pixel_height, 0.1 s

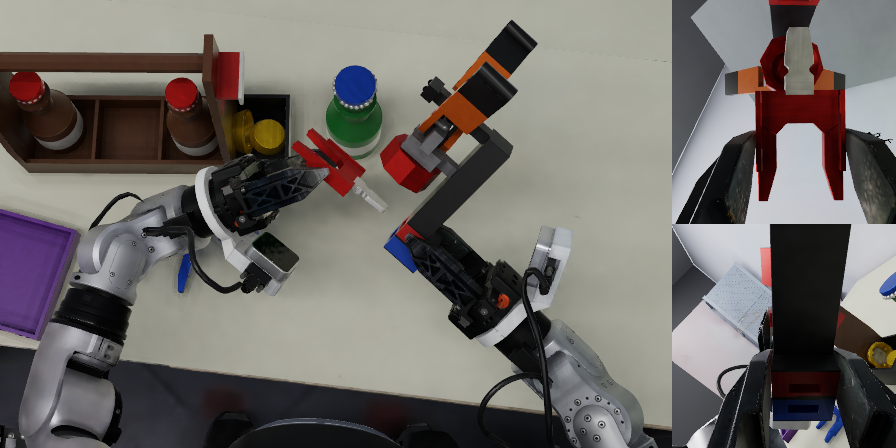R 73 780 191, -73 -23 64, 27 77 58, 30. L -10 769 249, 88 -44 19, 28 79 55, 47. Camera 967, 0 97 25, 100 0 0

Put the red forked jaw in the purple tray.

R422237188500500500470 L284180186474484487455
